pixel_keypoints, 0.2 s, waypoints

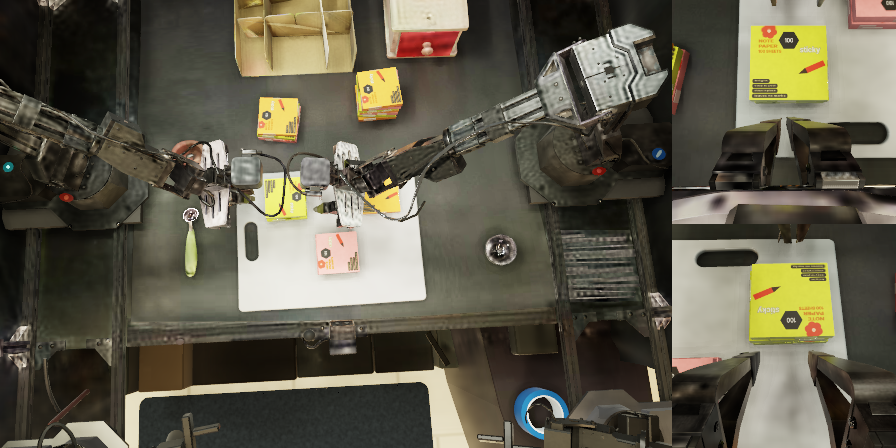R -36 -51 978, -62 18 77, -5 -98 19, 40. L -166 -55 979, 51 14 85, 7 98 -20, 4. Camera 1002, 0 -20 -98

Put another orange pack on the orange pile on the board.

R524421497483466498482425497 L365419504410447504410434503
